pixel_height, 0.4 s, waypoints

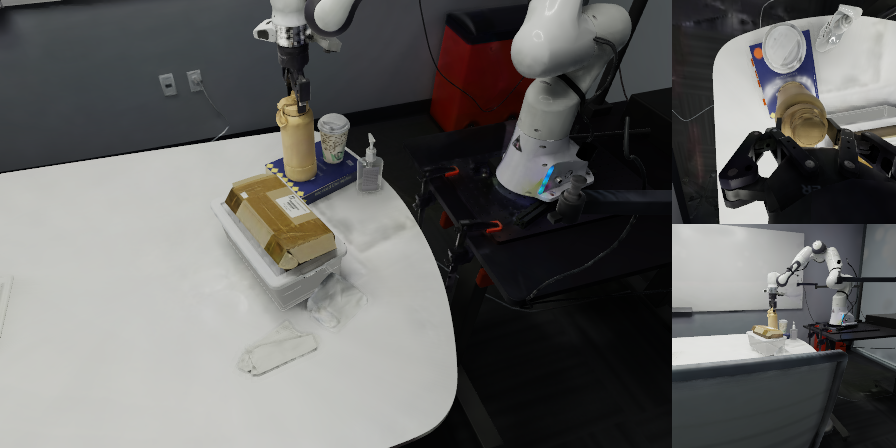R -101 662 1110, 1 100 0, 40 0 -91, 68. Camera 935, 0 70 71, 100 0 0

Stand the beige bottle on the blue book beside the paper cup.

R296105270499499501520
